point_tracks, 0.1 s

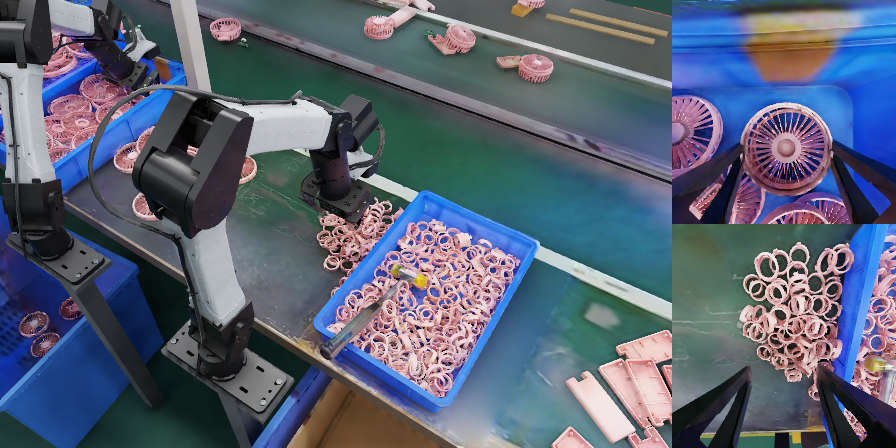R 6 -16 931, 10 53 84, 83 42 -36, 70. L -482 -336 1282, 20 32 93, 87 38 -32, 88. Camera 775, 0 -66 -75
0: (332.3, 175.2, 0.830)
1: (319.2, 205.2, 0.947)
2: (360.6, 225.5, 0.915)
10: (115.1, 60.9, 1.171)
11: (160.4, 96.6, 1.265)
12: (128.1, 83.9, 1.300)

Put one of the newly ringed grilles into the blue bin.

0: (332.4, 175.0, 0.829)
1: (319.3, 205.1, 0.947)
2: (360.6, 225.2, 0.915)
10: (115.7, 62.6, 1.174)
11: (159.0, 97.8, 1.269)
12: (130.3, 86.5, 1.300)
